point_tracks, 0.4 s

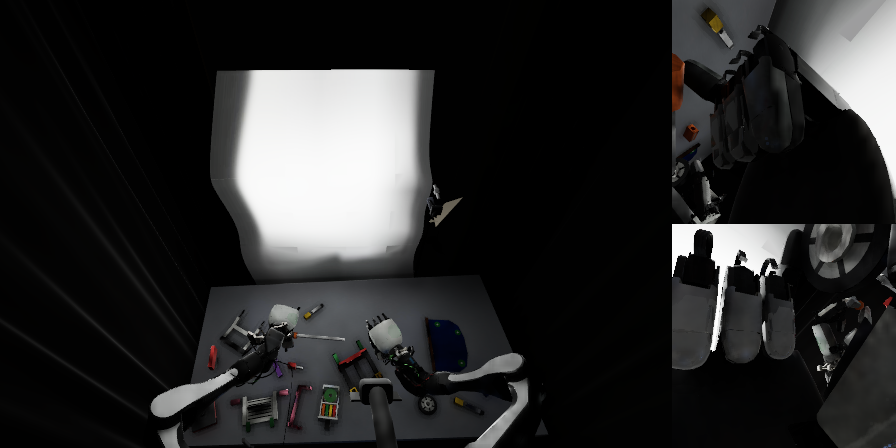R 135 405 1137, -50 36 79, 34 92 -20, 59, tips 29 117 76, 32 33 83, 25 75 10, 40 75 -2, 55 74 -18. L -160 390 1130, 53 59 61, 8 -75 66, 20, tips 35 -96 68, 35 -50 70, 16 -73 11, 30 -72 -4, 44 -72 -18. Camera 1193, -2 -71 -71
0: (396.2, 335.7, 1.042)
1: (370.2, 327.6, 1.145)
2: (378.3, 349.7, 1.129)
3: (0.029, 0.117, 0.076)
4: (0.032, 0.033, 0.083)
5: (0.025, 0.075, 0.010)
6: (0.040, 0.075, -0.002)
7: (0.055, 0.074, -0.018)
10: (268.0, 321.0, 1.057)
11: (291.4, 329.6, 1.143)
12: (289.4, 340.5, 1.117)
13: (0.035, -0.096, 0.068)
14: (0.035, -0.050, 0.070)
15: (0.016, -0.073, 0.011)
16: (0.030, -0.072, -0.004)
17: (0.044, -0.072, -0.018)

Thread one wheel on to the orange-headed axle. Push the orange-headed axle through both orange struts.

0: (391.0, 333.1, 1.053)
1: (365.9, 330.4, 1.147)
2: (367.2, 340.4, 1.136)
10: (268.0, 321.0, 1.057)
11: (291.0, 332.2, 1.137)
12: (289.9, 337.8, 1.124)
